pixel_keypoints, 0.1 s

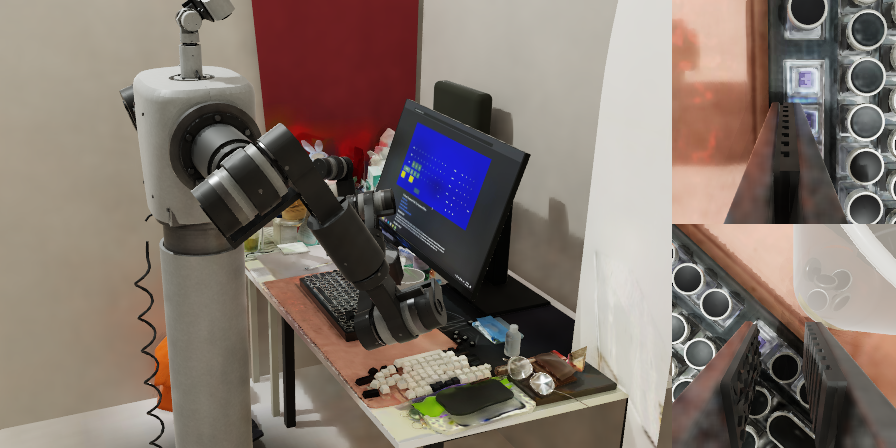R 105 170 1933, 24 72 64, 89 10 -45, 20. L 56 134 2075, 13 99 1, -94 13 -32, 0. Camera 884, 0 -94 -34

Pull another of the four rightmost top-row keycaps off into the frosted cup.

R533559501537609500550613501 L515509500
